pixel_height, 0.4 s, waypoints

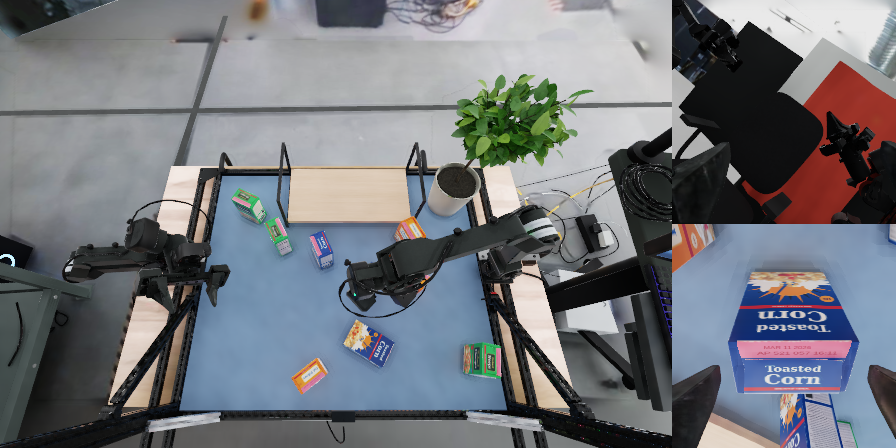R 94 779 203, -19 97 18, -71 0 -71, 79. L -301 655 109, 51 -23 -83, -72 -65 -26, 80. Camera 920, 0 91 41, 100 0 0

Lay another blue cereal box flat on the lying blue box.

R368278099500501500501 L194305266500500500500
